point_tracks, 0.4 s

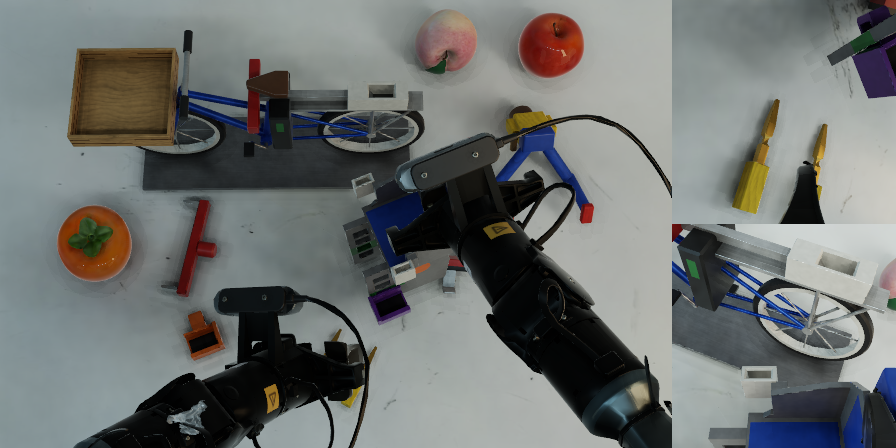R 99 -46 799, -23 -49 84, 93 -37 4, 14. L -6 134 843, 49 -10 86, 86 -7 -50, 53. Camera 934, 0 -34 -94
0: (486.9, 240.0, 0.699)
1: (422.8, 183.2, 0.799)
2: (455.3, 170.2, 0.800)
10: (262.6, 387.1, 0.739)
11: (361.4, 355.6, 0.825)
12: (299.9, 355.2, 0.861)

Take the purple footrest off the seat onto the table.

0: (480.5, 237.3, 0.678)
1: (432.8, 160.9, 0.772)
2: (453.6, 156.4, 0.773)
10: (295.1, 405.6, 0.746)
11: (400.2, 350.8, 0.812)
12: (339.6, 340.2, 0.857)
